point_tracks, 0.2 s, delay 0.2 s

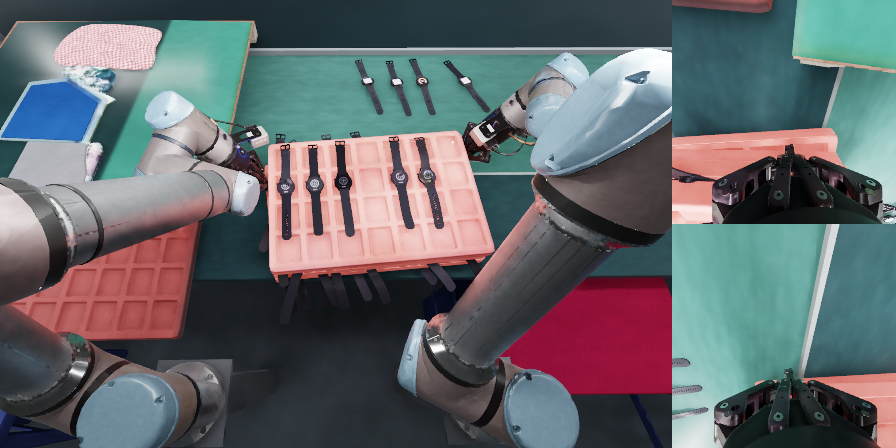R 342 -185 877, -42 40 81, 9 91 -40, 0. L -178 -99 818, 42 34 84, -9 -91 41, 0. Camera 759, 1 -40 -91
0: (493.5, 130.5, 0.780)
1: (457.0, 155.2, 0.881)
2: (458.8, 161.0, 0.873)
10: (236.5, 162.9, 0.717)
11: (268.0, 182.7, 0.822)
12: (268.0, 189.3, 0.814)

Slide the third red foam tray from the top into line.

0: (485.5, 126.0, 0.785)
1: (449.7, 151.5, 0.885)
2: (451.6, 157.3, 0.877)
10: (232.9, 163.3, 0.713)
11: (265.3, 182.3, 0.819)
12: (265.4, 188.9, 0.811)
